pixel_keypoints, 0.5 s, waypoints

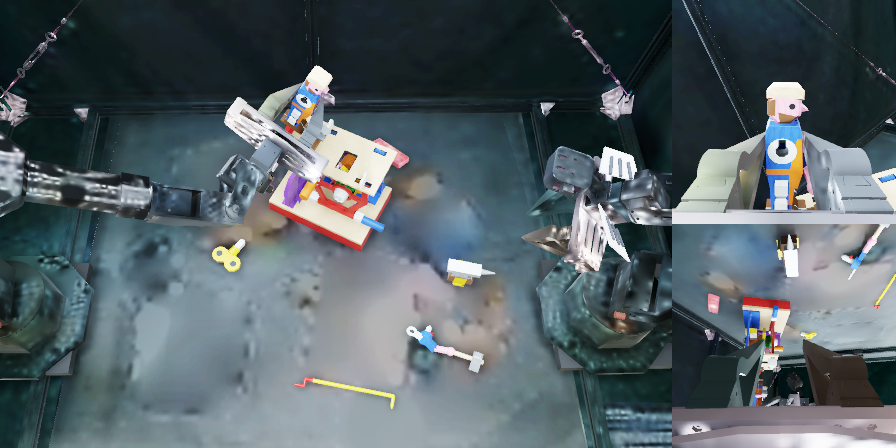R 272 1 830, -64 15 76, -31 85 -42, 36. L -41 -180 858, 47 -77 43, 83 55 10, 31. Camera 961, 1 -45 -89

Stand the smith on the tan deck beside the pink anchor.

R780480501698478500692526502 L431412518478324514467313517
